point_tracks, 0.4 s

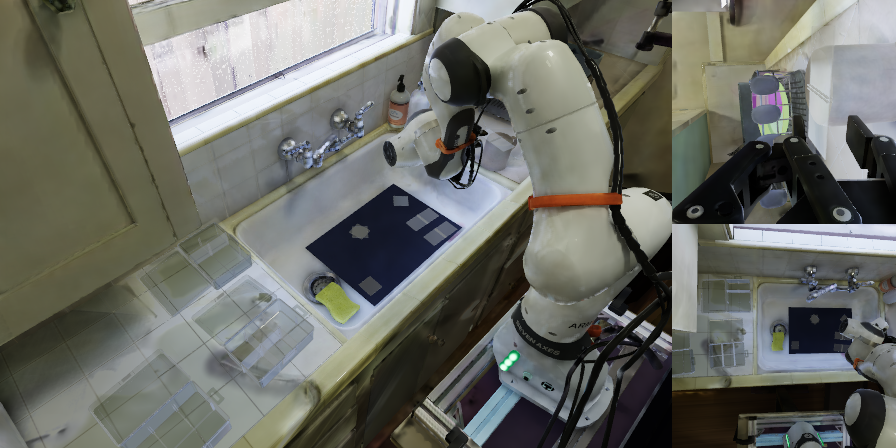R 431 -255 1278, 85 -21 48, -17 75 64, 36. Camera 868, 0 -69 -73
0: (451.4, 143.7, 1.221)
1: (484.2, 130.3, 1.260)
2: (476.9, 146.8, 1.296)

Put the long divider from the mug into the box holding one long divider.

0: (452.9, 142.2, 1.228)
1: (485.7, 128.8, 1.266)
2: (478.4, 145.6, 1.303)
